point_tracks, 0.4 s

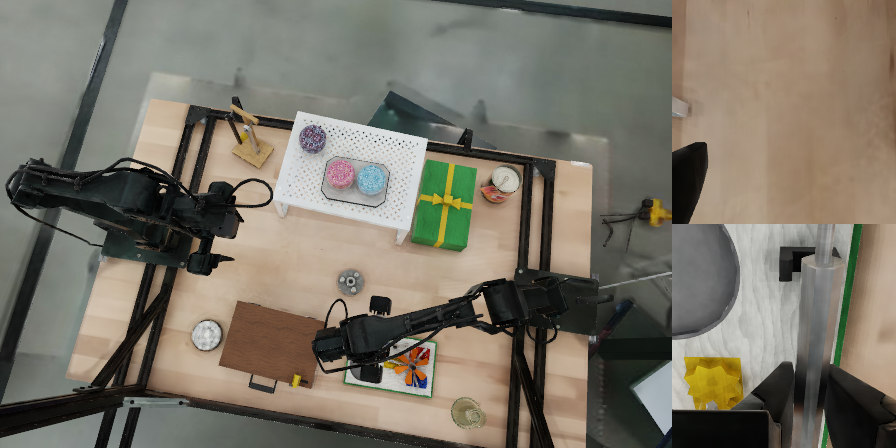R 107 272 1062, 24 30 93, 16 -95 26, 11. L -214 31 955, 46 32 83, -19 95 -26, 79. Camera 1147, 0 -27 -96
0: (373.7, 337.4, 0.951)
1: (381.0, 347.7, 1.058)
2: (382.8, 334.2, 1.066)
10: (192.4, 219.8, 0.856)
11: (227.7, 261.7, 0.942)
12: (239.5, 216.7, 0.968)

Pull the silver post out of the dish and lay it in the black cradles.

0: (372.1, 338.1, 0.959)
1: (381.2, 346.3, 1.066)
2: (382.3, 337.6, 1.071)
10: (192.4, 219.9, 0.856)
11: (227.7, 261.8, 0.942)
12: (239.5, 216.7, 0.968)
